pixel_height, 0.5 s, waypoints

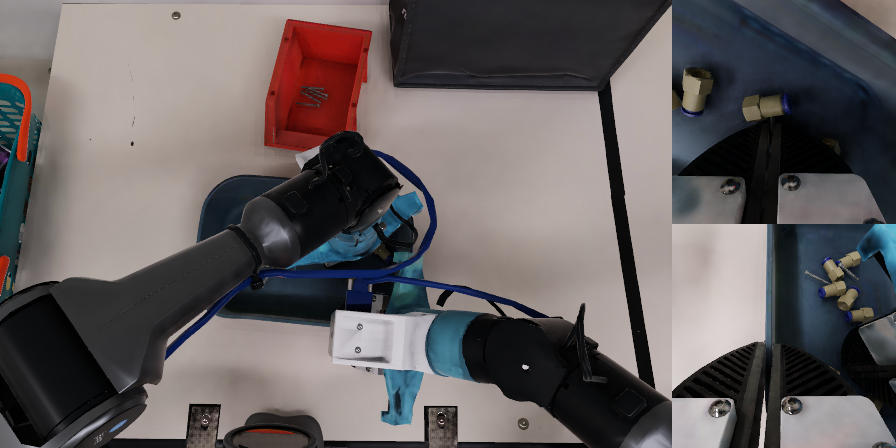R 9 622 62, -59 79 17, 8 -15 98, 3. L 15 677 157, 1 100 -1, 92 -1 40, 2. Camera 691, 0 96 28, 100 0 0

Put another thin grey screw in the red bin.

R346328067499499499497 L337220086512486487498
